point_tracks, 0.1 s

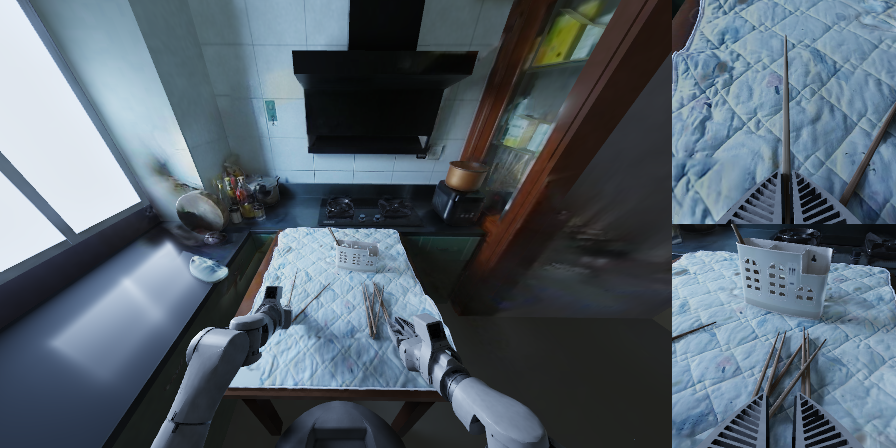R 181 305 587, -19 2 98, 97 -12 19, 20. L -188 324 723, 1 25 97, 100 0 -1, 5. Base. Camera 699, 0 -84 -55
0: (417.5, 345.1, 0.469)
1: (388.0, 323.1, 0.583)
2: (399.8, 320.3, 0.591)
10: (277.4, 314.9, 0.607)
11: (290.3, 308.2, 0.723)
12: (283.8, 308.2, 0.723)
base: (0.000, 0.000, 0.000)

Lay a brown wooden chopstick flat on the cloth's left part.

0: (417.5, 345.1, 0.469)
1: (388.1, 323.0, 0.583)
2: (399.7, 320.3, 0.591)
10: (277.6, 316.0, 0.610)
11: (289.8, 309.1, 0.726)
12: (284.6, 309.1, 0.726)
